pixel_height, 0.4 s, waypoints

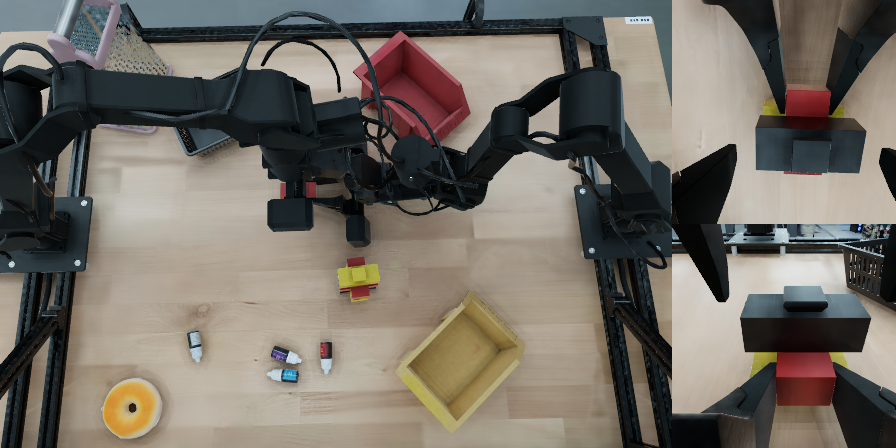R -42 773 256, -97 26 -2, -2 0 100, 26. L -67 728 257, 4 100 0, 3 0 -100, 74. Camera 802, -1 97 25, 100 1 0

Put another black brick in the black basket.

R313192029500500499489 L297185065500499500472
